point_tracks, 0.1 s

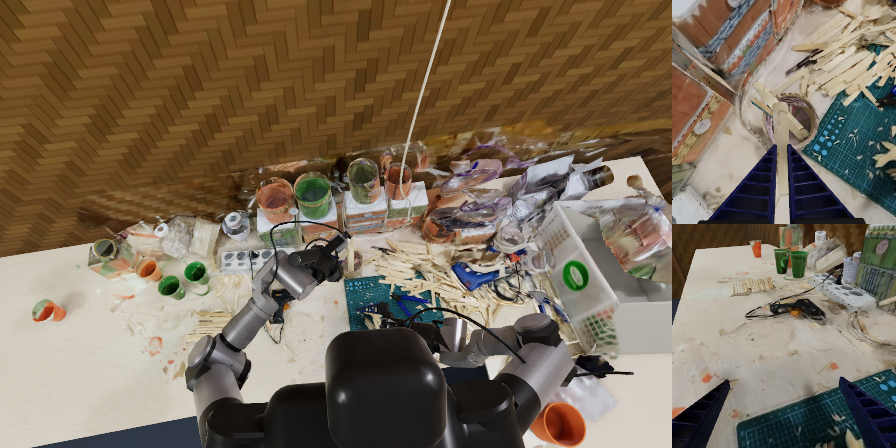R 60 311 1184, -94 -7 33, 21 -89 41, 103. L 9 110 1204, 46 -7 88, 66 69 -29, 12. Camera 1275, -1 -42 -91
0: (395.5, 333.6, 1.144)
1: (352.0, 347.8, 1.158)
2: (359.8, 307.3, 1.209)
10: (319.4, 266.5, 1.098)
11: (342.3, 263.7, 1.199)
12: (335.5, 256.2, 1.209)

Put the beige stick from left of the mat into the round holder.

0: (395.5, 333.6, 1.144)
1: (352.0, 347.9, 1.158)
2: (359.8, 307.2, 1.209)
10: (323.1, 267.7, 1.106)
11: (346.7, 258.9, 1.203)
12: (342.2, 254.5, 1.209)
